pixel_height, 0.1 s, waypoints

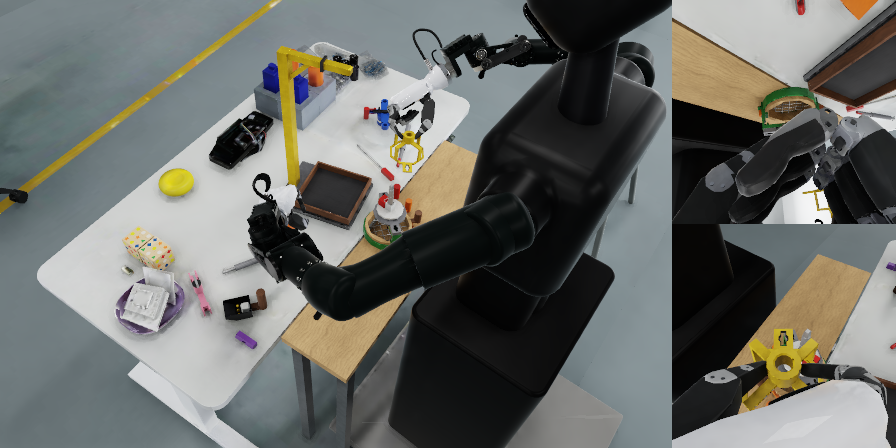R 172 895 970, -6 60 -80, -100 -1 7, 25, tips -15 121 192, -16 173 200, -26 128 150, -48 134 143, -69 139 137. L -64 985 807, 67 70 25, -24 -11 96, 21, tips 57 134 191, 60 178 201, 60 135 146, 80 139 136, 101 145 128. Camera 1143, 0 78 62, 100 0 0

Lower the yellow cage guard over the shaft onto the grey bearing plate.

R406142251500492500475t500500500 L306216158500500500503t500500500
